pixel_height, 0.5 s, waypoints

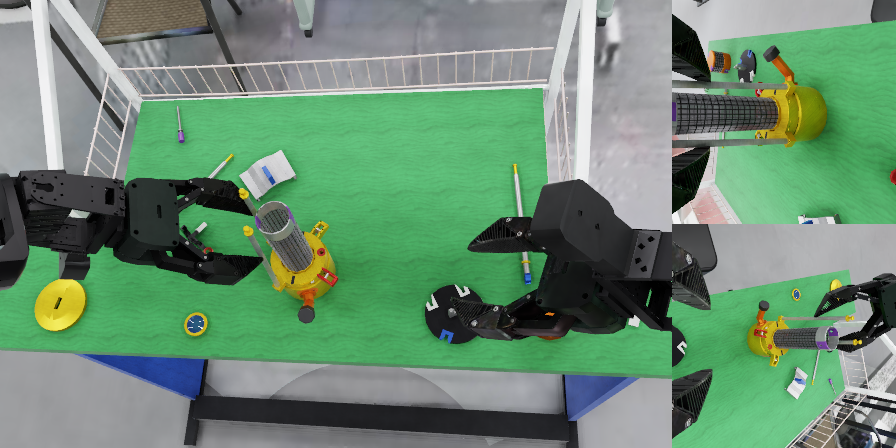R 26 650 215, -70 65 29, 38 0 93, 57. L -208 701 296, 71 70 12, -16 0 99, 62. Camera 874, -15 91 39, 99 16 0

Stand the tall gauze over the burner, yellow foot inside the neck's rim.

R464275224500500500501 L261229172500530500459
